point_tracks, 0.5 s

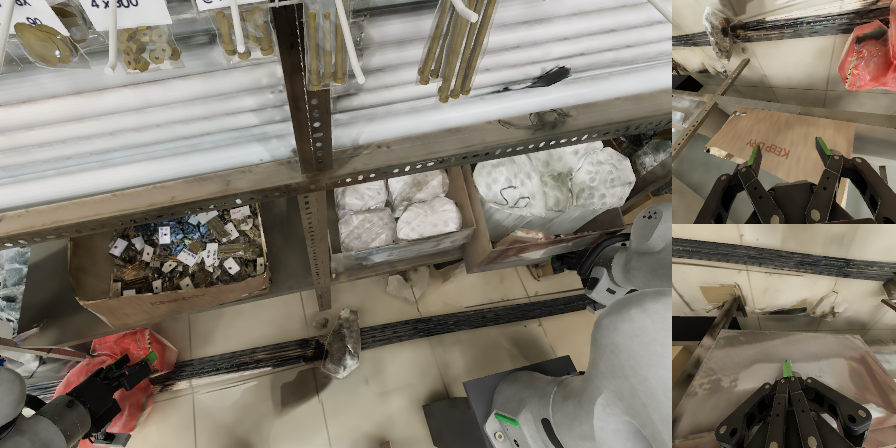R 584 89 959, -13 -1 99, -94 33 -12, 0. L -455 308 834, 27 -31 91, -91 22 35, 88. Camera 1002, 0 -44 -90
0: (590.3, 262.2, 0.840)
1: (556.0, 255.6, 0.961)
2: (549.6, 258.2, 0.958)
10: (96.4, 393.6, 0.725)
11: (125.7, 357.7, 0.853)
12: (158.9, 353.5, 0.815)

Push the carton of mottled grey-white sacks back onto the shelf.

0: (588.9, 260.7, 0.842)
1: (554.9, 254.0, 0.962)
2: (548.5, 256.6, 0.960)
10: (96.4, 393.6, 0.725)
11: (125.7, 357.8, 0.853)
12: (158.8, 353.6, 0.815)
